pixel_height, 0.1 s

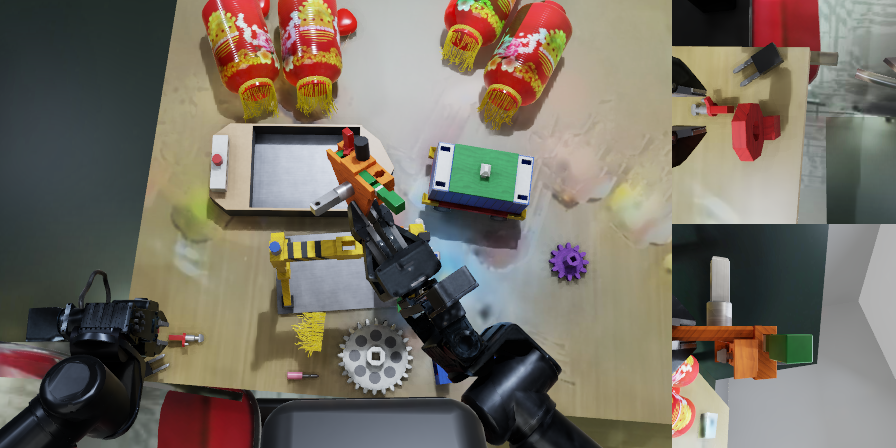R 33 852 228, -55 -8 83, 82 16 56, 10. L -280 1067 85, 8 100 1, 2 -1 100, 23. Camera 1162, 0 97 24, 100 0 0

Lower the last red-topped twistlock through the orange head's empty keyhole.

R361210309500500500490 L158334092499500500501
